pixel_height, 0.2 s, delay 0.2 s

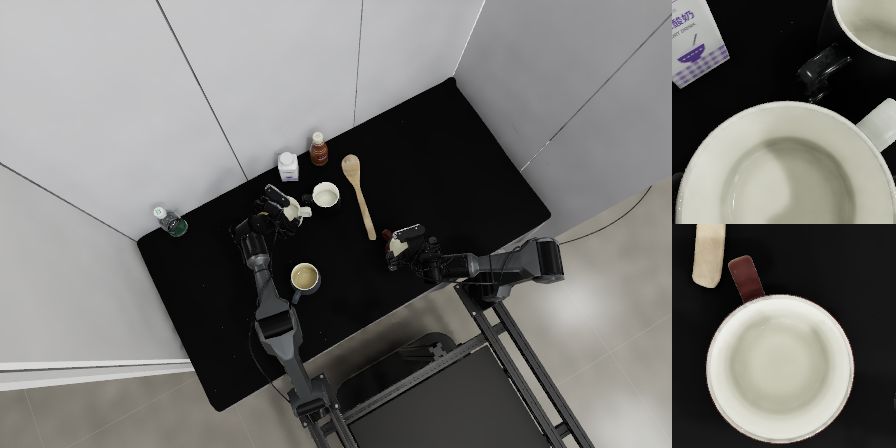R 208 1289 299, -14 89 44, 95 -1 32, 99. L -148 1307 421, 33 80 51, 83 2 -56, 87. Camera 1414, 0 96 28, 100 0 0

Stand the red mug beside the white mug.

R403248079500500501501 L288211086498500499483
